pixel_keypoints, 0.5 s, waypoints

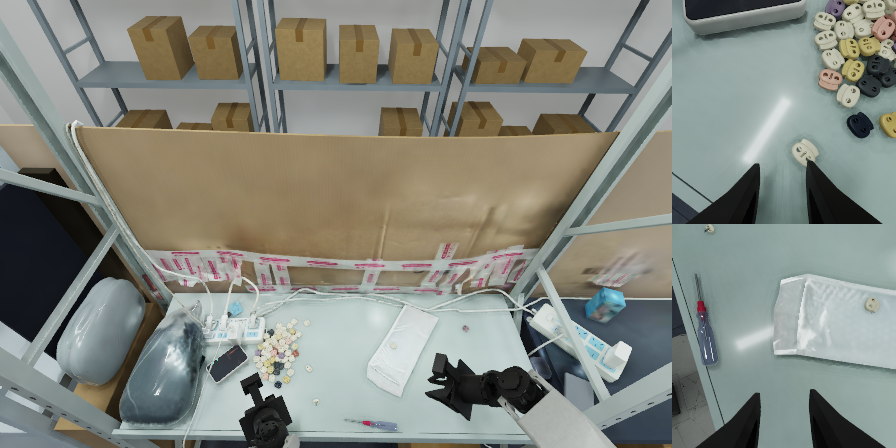R 228 390 789, -61 33 72, 41 -64 65, 30. L -185 453 821, -34 15 93, 86 -34 37, 27. Base. Camera 944, 1 -71 -71

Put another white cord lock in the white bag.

R641746500593761497597727503 L436797515440762515419778512 B500500500
